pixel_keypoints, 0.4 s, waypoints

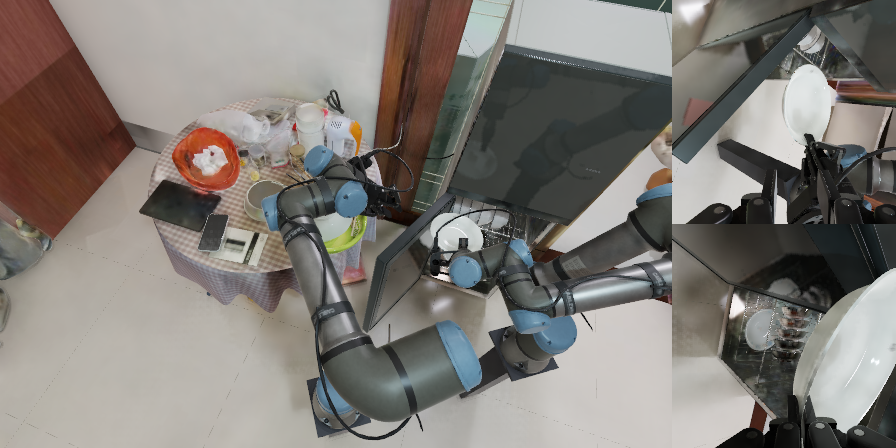R 406 100 1228, 28 -7 96, 1 -100 -8, 4. L 163 -38 1083, 68 34 66, 73 -42 -54, 32. Camera 1786, 1 -54 -84

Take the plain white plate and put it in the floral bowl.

R620562610625566593626560594 L530454496562474499550484495
